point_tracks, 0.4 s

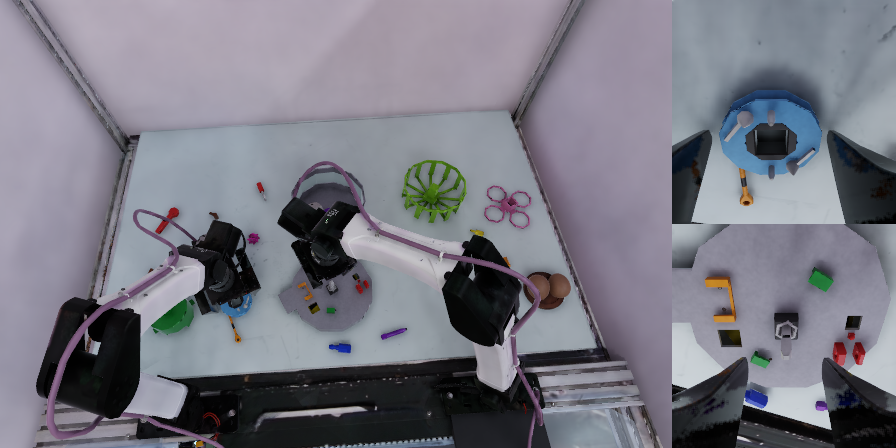R -14 112 893, -11 29 95, 87 -43 23, 51. L -236 170 944, -9 27 96, 90 -39 20, 84. Camera 923, -1 -49 -87
0: (335.6, 264.9, 0.778)
1: (315.1, 283.1, 0.885)
2: (343.6, 268.1, 0.901)
10: (224.3, 292.1, 0.829)
11: (254.2, 288.5, 0.954)
12: (211.2, 307.8, 0.934)

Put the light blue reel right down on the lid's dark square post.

0: (335.5, 264.8, 0.778)
1: (314.8, 283.1, 0.884)
2: (343.8, 267.9, 0.901)
10: (224.1, 292.1, 0.829)
11: (249.3, 290.6, 0.952)
12: (216.3, 305.3, 0.936)
